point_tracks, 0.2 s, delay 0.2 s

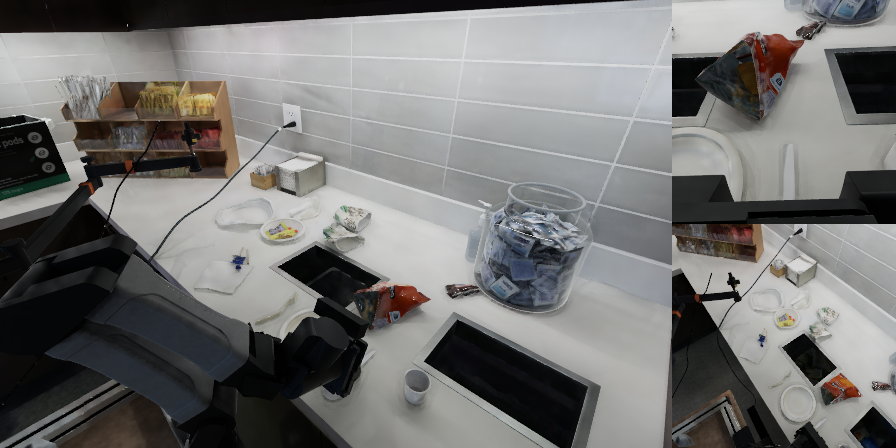R 27 282 642, 57 9 81, 75 33 -57, 30. Camera 575, -2 -87 -49
0: (310.7, 389.6, 0.544)
1: (340.4, 363.0, 0.656)
2: (360.4, 378.0, 0.628)

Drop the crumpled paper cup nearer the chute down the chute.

0: (315.2, 366.3, 0.543)
1: (347.8, 341.2, 0.651)
2: (368.2, 354.4, 0.621)
